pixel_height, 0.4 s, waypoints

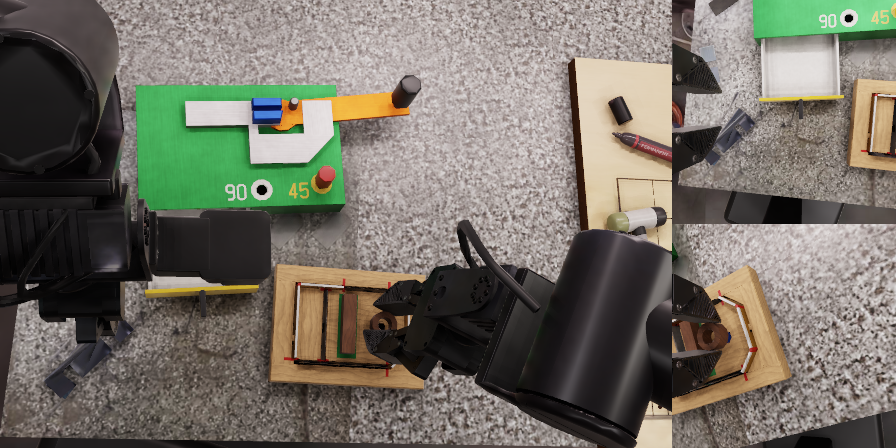R 196 816 102, -24 97 9, -39 0 -92, 26. L -72 739 113, 1 100 0, 4 0 -100, 30. Camera 866, 17 96 24, 98 -18 0

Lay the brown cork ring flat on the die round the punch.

R382324047500500500487 L104292127500500500501
